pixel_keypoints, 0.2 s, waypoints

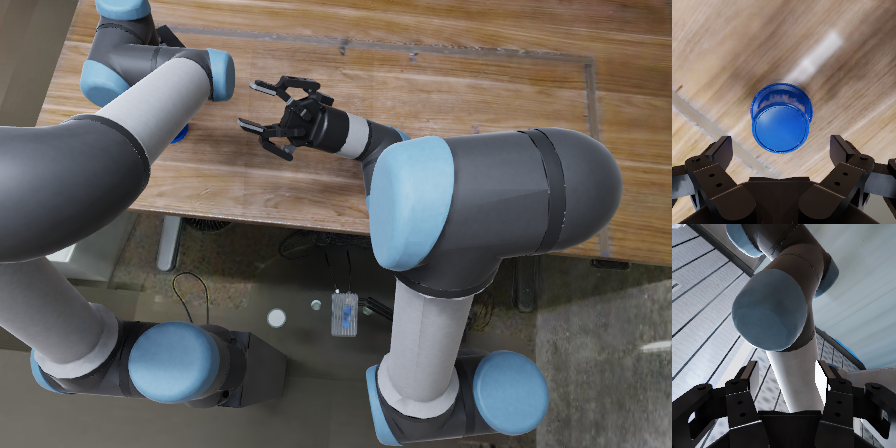R -125 -181 743, -82 -15 -55, -38 87 32, 49. L -368 -237 1009, -13 38 92, 64 73 -21, 85. Camera 969, 1 -31 -95

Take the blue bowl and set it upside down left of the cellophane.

done
